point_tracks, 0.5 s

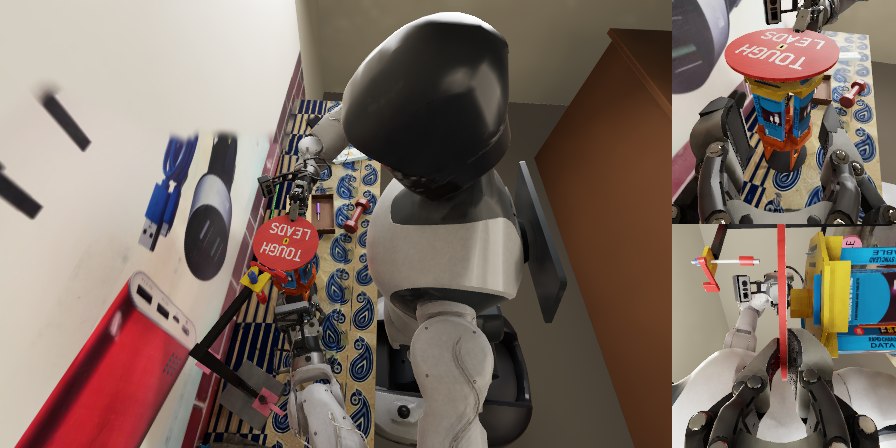R -116 -11 909, -18 81 -55, 0 56 83, 5. L -89 161 777, -23 -77 60, 97 -19 13, 57. Camera 1055, 0 -57 -82
0: (303.3, 186.6, 0.975)
1: (292.6, 217.1, 0.898)
2: (293.6, 222.5, 0.919)
10: (306.7, 344.0, 0.705)
11: (313.9, 289.6, 0.782)
12: (281.1, 296.7, 0.772)

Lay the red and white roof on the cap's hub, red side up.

0: (303.1, 187.2, 0.979)
1: (293.2, 218.7, 0.906)
2: (294.0, 222.8, 0.922)
10: (306.7, 344.0, 0.705)
11: (314.1, 289.6, 0.782)
12: (280.9, 296.8, 0.772)
